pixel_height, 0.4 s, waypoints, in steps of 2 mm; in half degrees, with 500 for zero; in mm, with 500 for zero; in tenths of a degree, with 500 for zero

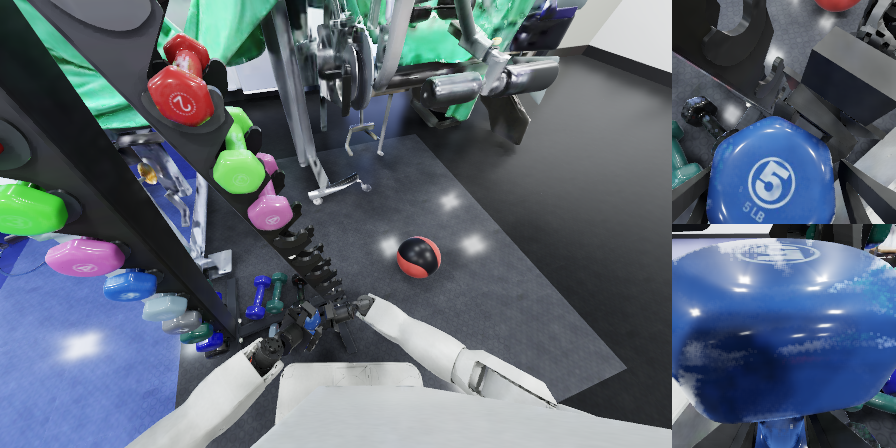R -86 847 146, -95 21 -24, -25 1 97, 31. L -84 781 143, 40 75 53, 79 0 -61, 85. Base. Camera 1168, 0 82 57, 100 0 0

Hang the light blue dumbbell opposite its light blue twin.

R312323161500500500469 L296329215501500499501 B500500500
